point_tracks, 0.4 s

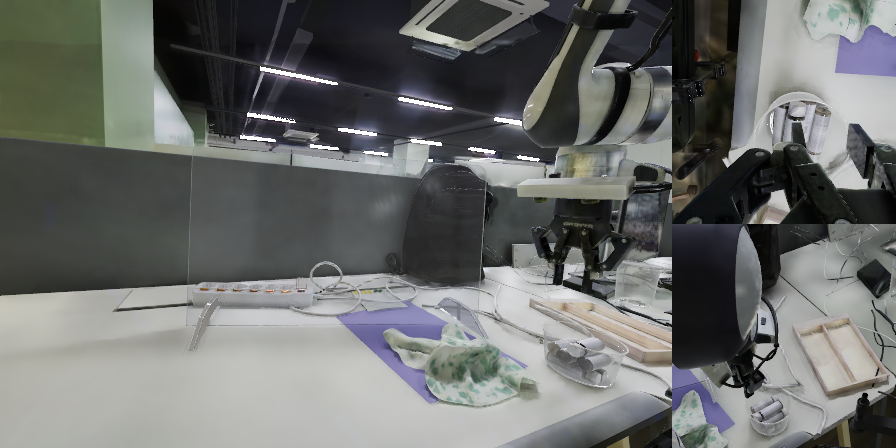R 415 102 484, -3 99 11, -49 -11 86, 38. Camera 308, 6 -99 -11
0: (581.1, 213.9, 0.470)
1: (593.4, 287.1, 0.459)
2: (552.7, 277.3, 0.509)

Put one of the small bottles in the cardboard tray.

0: (601.1, 245.0, 0.486)
1: (611.5, 317.1, 0.472)
2: (572.0, 304.2, 0.525)
